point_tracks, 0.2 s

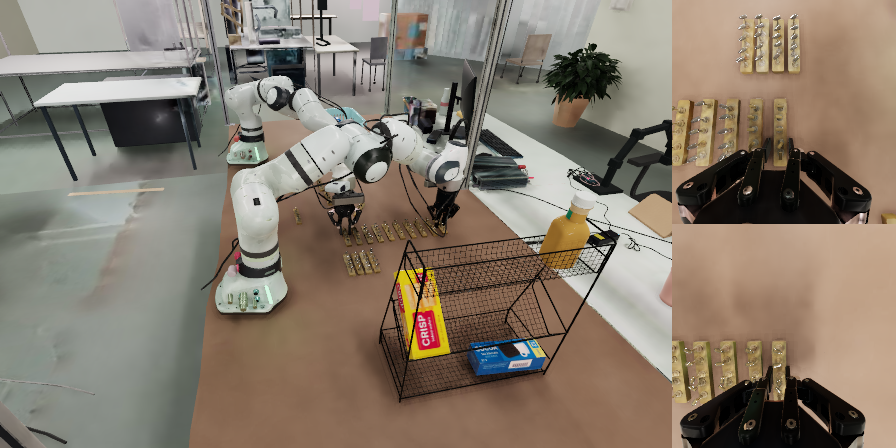R 428 0 1499, -2 82 57, 98 -9 16, 22. L 37 30 1456, 3 95 32, -98 9 -16, 34. Camera 865, 0 -82 -57
0: (445.5, 198.9, 1.431)
1: (435.1, 224.4, 1.496)
2: (444.7, 223.5, 1.503)
10: (344.4, 202.5, 1.417)
11: (338.6, 232.0, 1.451)
12: (351.8, 230.8, 1.460)

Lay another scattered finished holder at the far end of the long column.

0: (445.7, 198.5, 1.431)
1: (434.3, 224.4, 1.494)
2: (446.9, 223.1, 1.503)
10: (344.2, 203.1, 1.414)
11: (338.9, 232.9, 1.447)
12: (352.0, 231.5, 1.455)
